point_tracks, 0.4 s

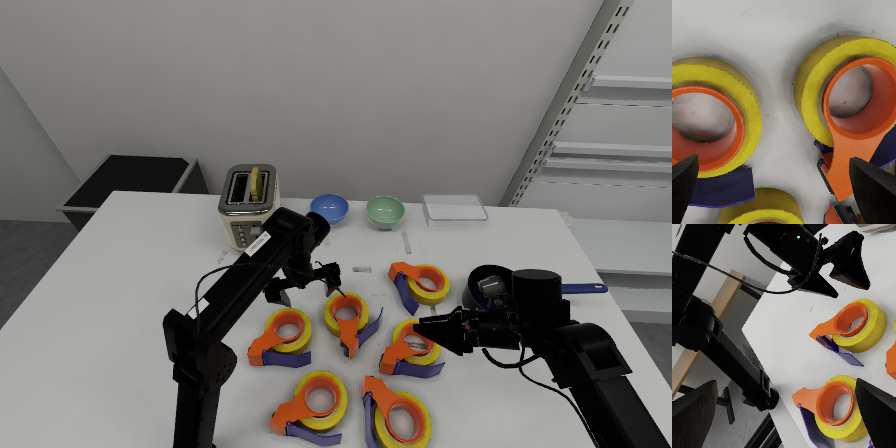R 149 175 556, -93 4 36, 36 16 92, 86. L -66 175 756, 11 71 69, 97 -22 7, 87. Camera 802, 2 -70 -72
0: (500.2, 331.0, 0.513)
1: (418.7, 329.7, 0.508)
2: (425.9, 321.8, 0.605)
10: (297.8, 266.9, 0.673)
11: (330.0, 293.3, 0.760)
12: (285.3, 304.0, 0.753)

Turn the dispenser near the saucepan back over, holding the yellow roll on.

0: (497.6, 332.7, 0.522)
1: (416.4, 331.7, 0.522)
2: (426.6, 324.2, 0.618)
10: (291.2, 269.2, 0.665)
11: (323.4, 297.6, 0.750)
12: (277.4, 307.6, 0.740)
